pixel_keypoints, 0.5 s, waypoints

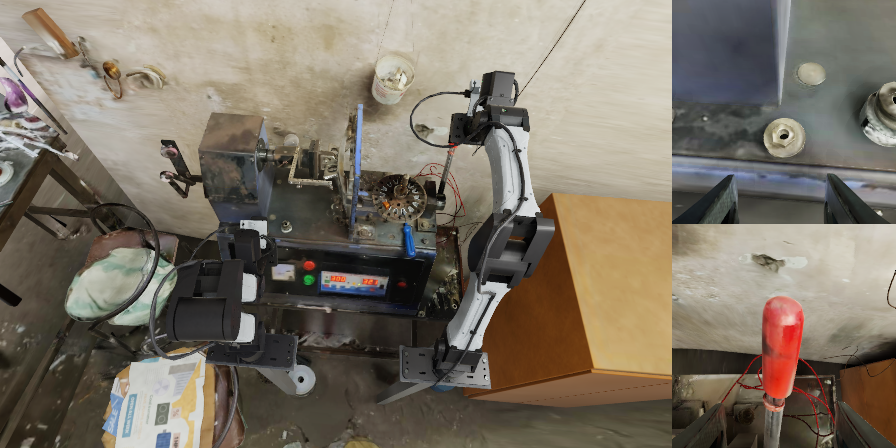R 319 -229 926, 4 -17 99, 100 8 -2, 54. L -203 45 1025, -2 -40 92, 100 0 2, 44. Camera 1266, 2 -48 -88

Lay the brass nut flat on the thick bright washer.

R644357500610362500643365500 L421543515437508510418508510
